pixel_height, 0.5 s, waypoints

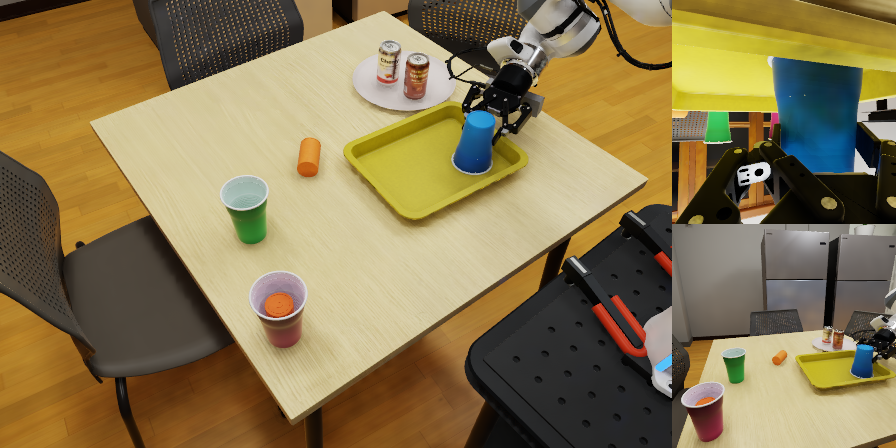R 294 763 916, -55 41 -72, 79 0 -61, 67. Camera 836, -1 75 66, 100 1 0

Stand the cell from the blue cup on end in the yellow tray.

R479137070500500500521
